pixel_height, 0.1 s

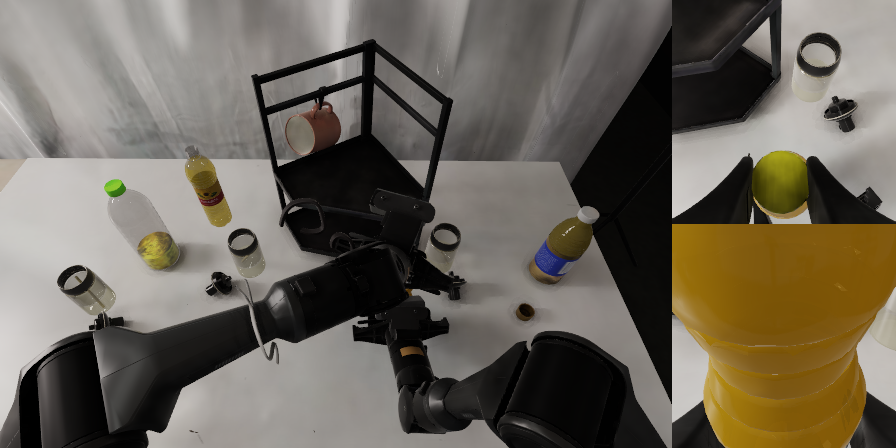R 89 657 327, -7 38 92, 100 0 7, 60. L 85 498 322, 28 76 59, 90 0 -43, 32. Camera 717, -2 79 62, 100 3 0

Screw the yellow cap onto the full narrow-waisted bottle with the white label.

R393302060500500500460 L401259213500501500497
